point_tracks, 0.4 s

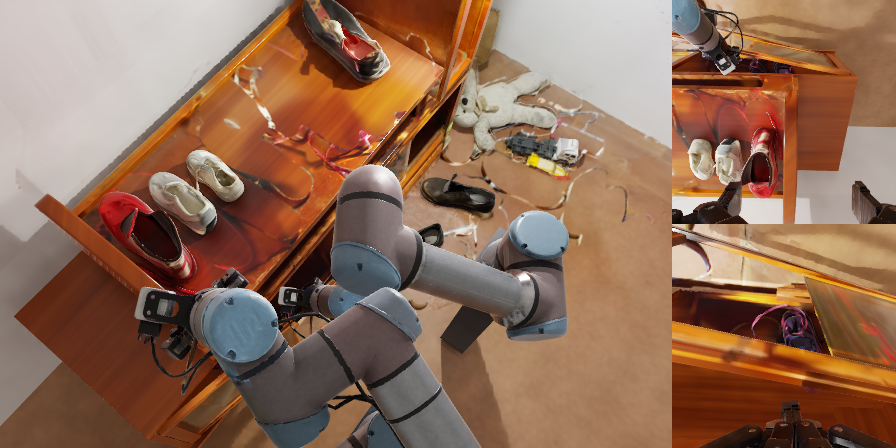R -108 196 1515, -46 8 88, -54 76 -35, 0. L -216 134 895, -38 8 92, -61 72 -32, 88. Camera 1871, 0 -41 -91
0: (314.6, 300.0, 1.409)
1: (297.4, 295.2, 1.518)
2: (293.0, 301.4, 1.511)
10: (211.6, 315.1, 0.784)
11: (173.2, 337.2, 0.878)
12: (220.8, 283.9, 0.912)

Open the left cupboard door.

0: (311.0, 301.0, 1.432)
1: (294.2, 296.7, 1.542)
2: (290.1, 302.8, 1.535)
